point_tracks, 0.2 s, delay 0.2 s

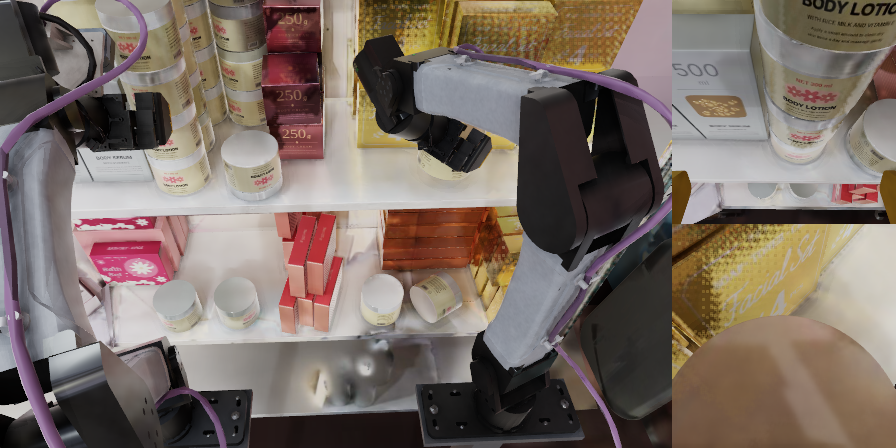R 184 -140 772, 59 1 81, 66 57 -48, 90. L -277 -131 613, -3 -23 97, 100 -4 2, 93. Camera 567, 0 -67 -75
0: (418.4, 121.9, 0.674)
1: (426.3, 119.2, 0.798)
2: (480.5, 153.1, 0.745)
10: (66.9, 121.8, 0.496)
11: (160.8, 117.9, 0.614)
12: (70.3, 121.3, 0.612)

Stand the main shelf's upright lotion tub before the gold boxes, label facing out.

0: (401.7, 118.4, 0.680)
1: (440.6, 112.8, 0.780)
2: (475.5, 147.7, 0.726)
10: (66.9, 121.8, 0.496)
11: (160.8, 117.8, 0.614)
12: (70.3, 121.2, 0.612)
